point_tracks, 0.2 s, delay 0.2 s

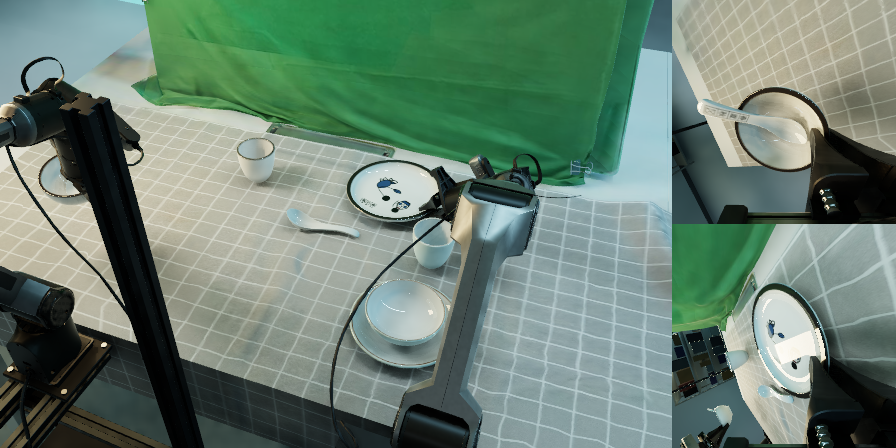R 177 -27 1244, -53 14 84, 47 87 15, 10. L -408 -54 1084, -17 49 85, 71 66 -24, 9. Camera 838, 0 -74 -67
0: (473.2, 198.8, 1.144)
1: (425.4, 202.8, 1.242)
2: (432.4, 216.4, 1.246)
10: (78.8, 148.5, 0.982)
11: (96.3, 197.0, 1.080)
12: (85.4, 185.6, 1.087)

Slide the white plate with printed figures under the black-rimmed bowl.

0: (476.6, 182.5, 1.118)
1: (428.7, 190.3, 1.217)
2: (433.6, 199.7, 1.220)
10: (78.7, 148.5, 0.981)
11: (94.5, 195.2, 1.081)
12: (87.1, 187.4, 1.086)
